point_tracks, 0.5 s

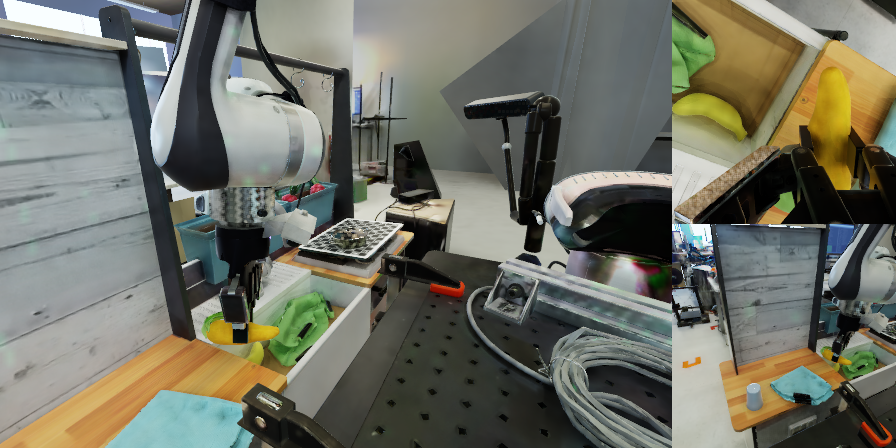R -138 158 493, -4 98 18, 4 18 -98, 24. Camera 373, 0 -95 -31
0: (243.5, 252.2, 0.471)
1: (247.4, 322.7, 0.514)
2: (240.5, 337.3, 0.471)

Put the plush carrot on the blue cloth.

0: (208.7, 267.9, 0.400)
1: (213.3, 353.3, 0.431)
2: (210.5, 362.3, 0.412)
